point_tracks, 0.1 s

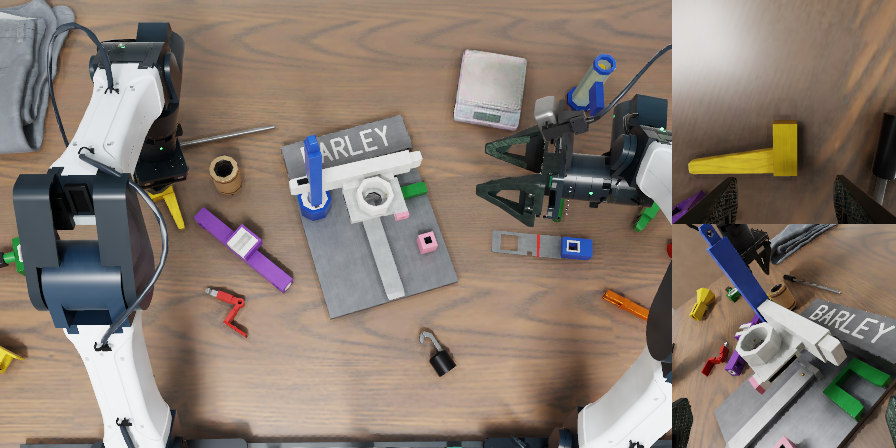R 197 -70 835, -95 -12 28, 29 -63 72, 91. L -260 -68 928, -25 41 88, -36 -88 31, 44. Camera 925, 0 -33 -95
0: (590.1, 178.4, 0.802)
1: (485.0, 195.0, 0.795)
2: (495.1, 145.6, 0.875)
10: (154.0, 131.0, 0.823)
11: (147.0, 157.0, 0.938)
12: (159.2, 195.6, 0.919)

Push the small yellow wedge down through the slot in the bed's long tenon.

0: (590.1, 178.2, 0.802)
1: (485.0, 194.9, 0.795)
2: (495.1, 145.4, 0.875)
10: (153.9, 133.7, 0.830)
11: (147.4, 159.0, 0.945)
12: (159.2, 197.3, 0.926)
